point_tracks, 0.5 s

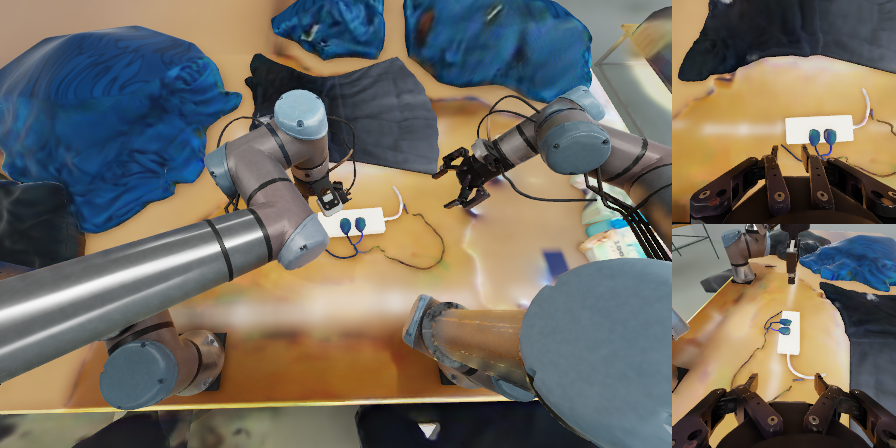R 280 -86 668, -55 42 72, -18 -90 39, 88. L -53 -52 651, 0 37 93, 100 -3 2, 39. Camera 764, 1 -38 -92
0: (482.9, 166.4, 0.582)
1: (446.4, 209.9, 0.647)
2: (432.8, 176.0, 0.689)
10: (312.0, 179.9, 0.539)
11: (327.2, 203.8, 0.651)
12: (304.7, 204.5, 0.650)

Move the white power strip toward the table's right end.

0: (391.6, 189.7, 0.630)
1: (382.7, 227.0, 0.719)
2: (376.6, 194.9, 0.760)
10: (245.4, 169.3, 0.488)
11: (274.2, 197.3, 0.600)
12: (249.8, 198.0, 0.599)
